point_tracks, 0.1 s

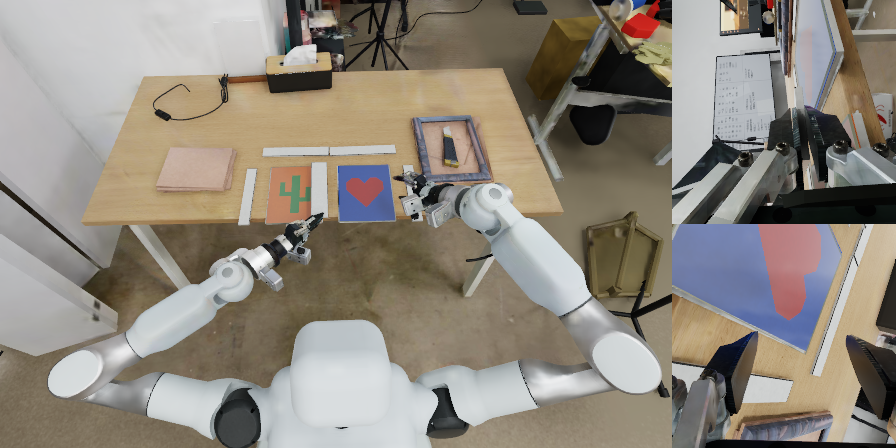R 173 -101 1026, -47 -23 85, -35 -84 -42, 60. L -41 -22 1025, 71 -56 43, -2 59 81, 5. Camera 886, -2 -55 -84
0: (427.8, 194.6, 0.924)
1: (402.3, 199.9, 1.043)
2: (394.2, 174.6, 1.010)
10: (288.1, 241.4, 0.973)
11: (321.3, 218.8, 1.035)
12: (321.2, 213.4, 1.014)

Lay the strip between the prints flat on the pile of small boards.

10: (266.0, 235.2, 0.964)
11: (299.7, 211.6, 1.026)
12: (299.4, 207.1, 1.010)
